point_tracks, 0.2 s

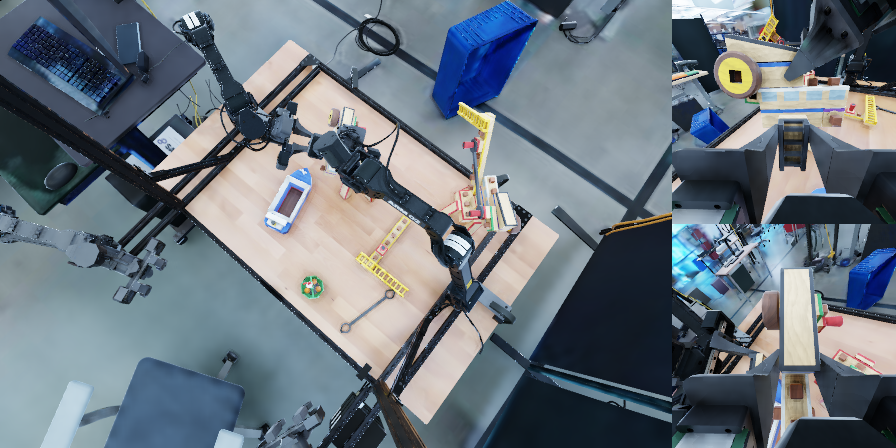R 12 -227 928, -13 -61 78, 94 17 29, 31. L -69 -235 968, 94 17 29, -14 98 -14, 31. Camera 1109, 0 -24 -97
0: (347.0, 162.3, 0.835)
1: (331.7, 139.8, 0.921)
2: (349.0, 144.3, 0.936)
10: (270.7, 132.4, 0.934)
11: (310.9, 151.2, 0.964)
12: (313.5, 134.4, 0.972)

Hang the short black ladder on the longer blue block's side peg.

0: (347.4, 162.1, 0.833)
1: (337.2, 140.8, 0.923)
2: (343.9, 142.5, 0.929)
10: (270.6, 132.5, 0.934)
11: (311.6, 146.1, 0.967)
12: (312.6, 139.6, 0.970)
